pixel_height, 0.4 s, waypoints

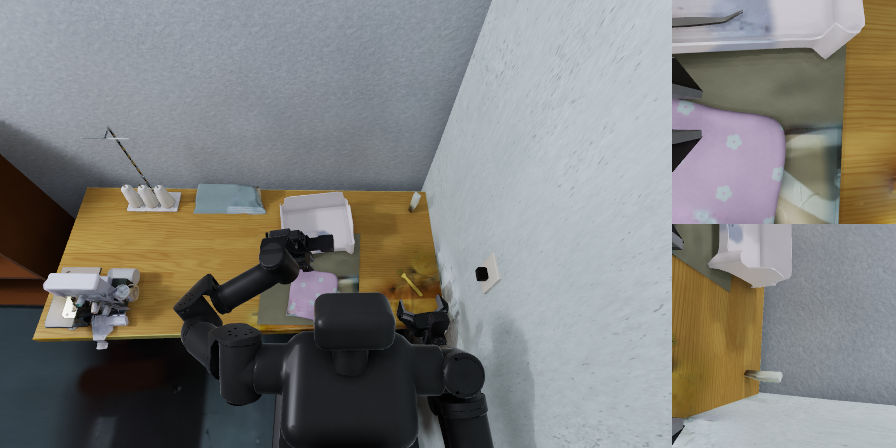R 259 1162 385, -14 24 96, 99 1 14, 107. L -75 1251 522, 27 96 2, 1 2 -100, 24. Camera 1338, 1 88 48, 100 -1 0

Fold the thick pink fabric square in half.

L309293078500513515508
